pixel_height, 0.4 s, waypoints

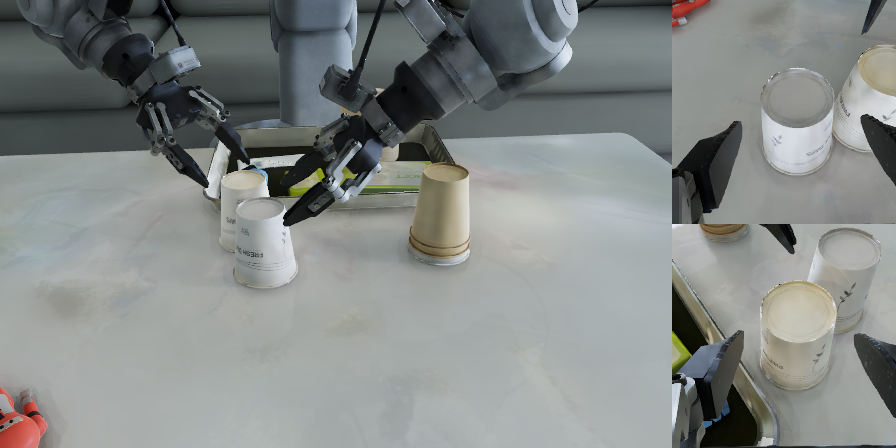R -137 296 626, 65 63 -42, -54 0 -84, 72. L -55 296 544, -76 64 -9, -12 0 99, 74. Camera 383, 0 51 86, 100 1 0

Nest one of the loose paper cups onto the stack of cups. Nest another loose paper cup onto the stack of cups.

R243194063500500501501 L266223064500500500501
